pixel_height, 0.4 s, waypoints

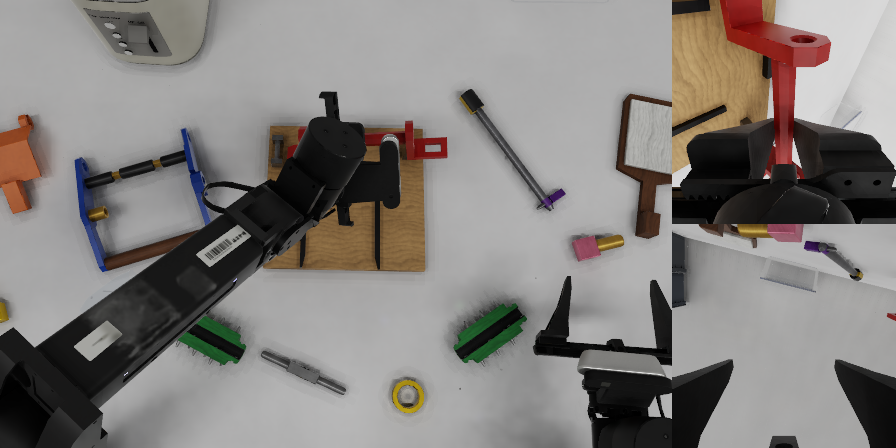R 328 635 78, 10 8 99, -97 23 8, 88. L 33 664 278, 38 65 66, -10 -68 73, 16. Camera 759, 0 97 24, 100 0 0

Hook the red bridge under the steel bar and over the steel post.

L357134087502500498484
